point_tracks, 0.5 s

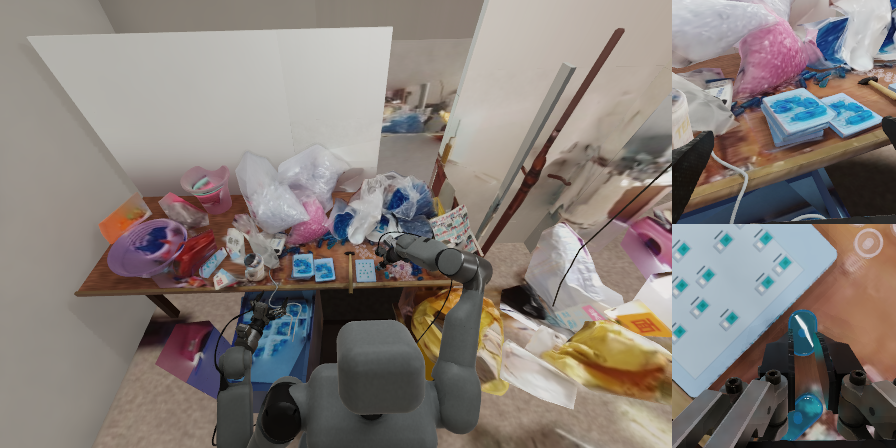R 220 223 1376, -23 46 86, 69 -55 47, 17. L -245 286 1105, 26 -53 81, 96 19 -19, 100. Camera 1186, -2 -67 -74
0: (388.4, 259.6, 1.273)
1: (376.9, 270.0, 1.367)
2: (381.3, 265.5, 1.385)
10: (262.1, 317.3, 1.008)
11: (290.0, 297.2, 1.094)
12: (262.9, 290.2, 1.117)

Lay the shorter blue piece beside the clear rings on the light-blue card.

0: (387.7, 256.8, 1.253)
1: (376.3, 267.3, 1.348)
2: (380.4, 263.2, 1.364)
